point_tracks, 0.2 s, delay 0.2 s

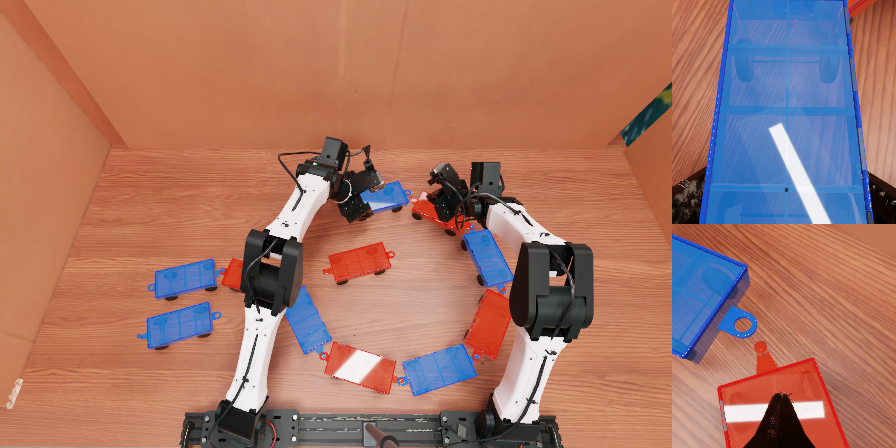R 255 -70 961, -46 -15 88, 75 -59 29, 0. L 77 -57 956, 61 21 77, 30 83 -47, 71. Camera 890, -2 -48 -88
0: (465.6, 202.5, 0.856)
1: (428.4, 200.1, 0.958)
2: (433.4, 195.8, 0.964)
10: (337.7, 189.8, 0.864)
11: (370.6, 216.4, 0.935)
12: (359.0, 189.2, 0.978)

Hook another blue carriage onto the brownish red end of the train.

0: (464.2, 204.2, 0.864)
1: (427.5, 202.5, 0.966)
2: (432.4, 198.3, 0.973)
10: (340.9, 190.8, 0.874)
11: (374.3, 215.2, 0.943)
12: (366.0, 191.1, 0.979)
